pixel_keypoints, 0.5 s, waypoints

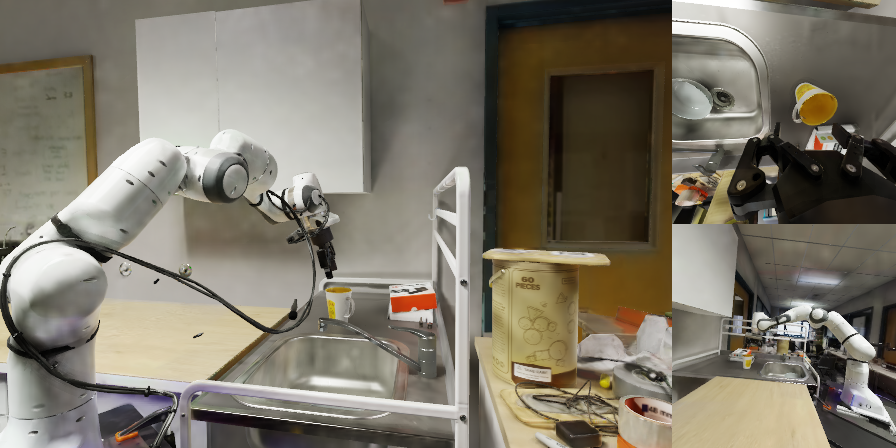R -11 170 1262, 27 95 13, 15 -17 97, 87. Camera 403, -1 -100 -5

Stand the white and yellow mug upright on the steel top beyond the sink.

R488524502494583498500566506
